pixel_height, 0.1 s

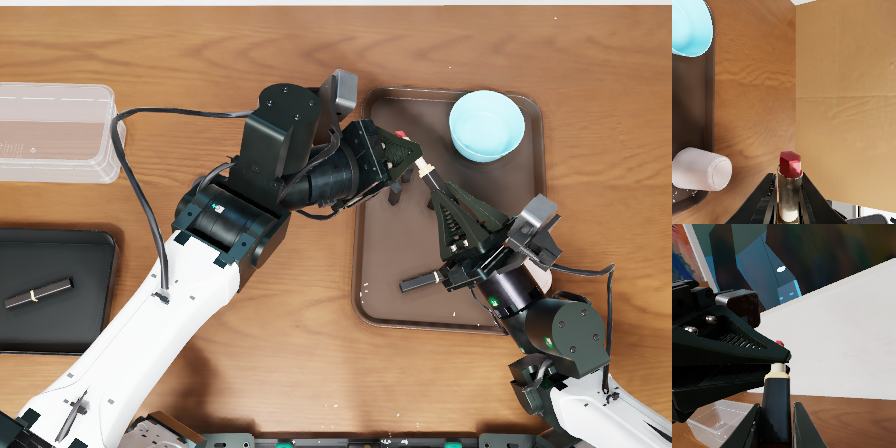R 121 623 254, -58 -29 76, 68 35 65, 14. L 83 604 297, 84 38 38, 42 -91 -3, 9. Camera 908, 0 94 34, 100 0 0

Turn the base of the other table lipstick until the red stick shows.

R445196285460478553486 L410154305500500500493
